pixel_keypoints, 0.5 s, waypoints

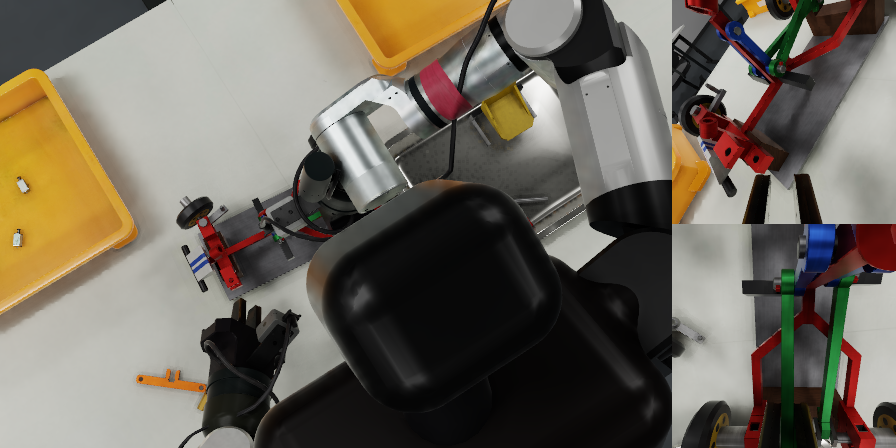R -2 -27 1194, -11 23 97, -45 -88 16, 8. L -128 127 1197, 1 -74 67, 76 44 47, 16. Camera 1285, 0 -18 -98

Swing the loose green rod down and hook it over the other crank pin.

R512436505502482504496464503 L404740500420638499402625501
